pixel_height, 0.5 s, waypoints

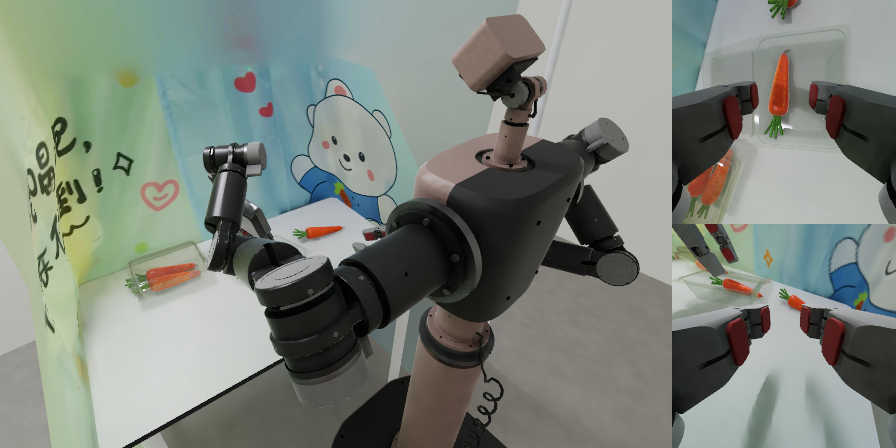R 80 695 916, -76 36 53, 52 -14 84, 51. L -229 702 886, 9 91 41, 78 19 -60, 83. Camera 795, 0 56 83, 100 0 0

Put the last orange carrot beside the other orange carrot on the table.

R361242100500500500499 L263250092499500500499
